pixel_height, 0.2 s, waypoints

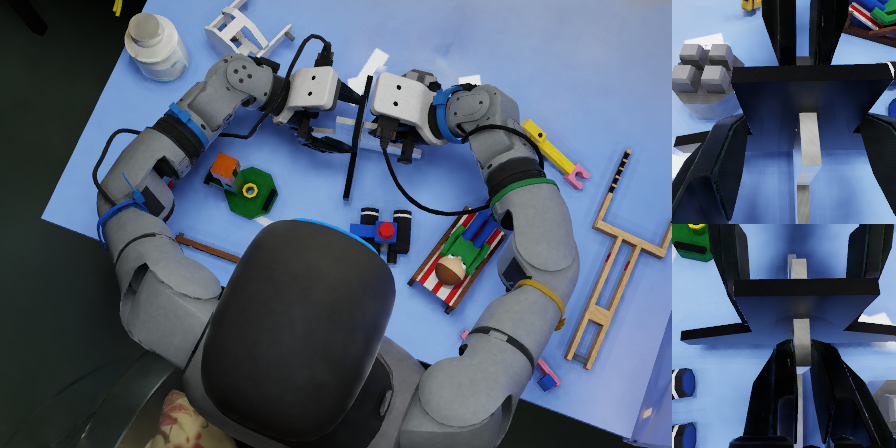R 52 927 332, -69 71 14, 20 -1 98, 8. L 22 932 339, 86 48 -17, -20 1 -98, 60. Camera 1008, 0 98 22, 100 0 0

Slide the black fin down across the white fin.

R377128081500500500492 L353128067500500501460
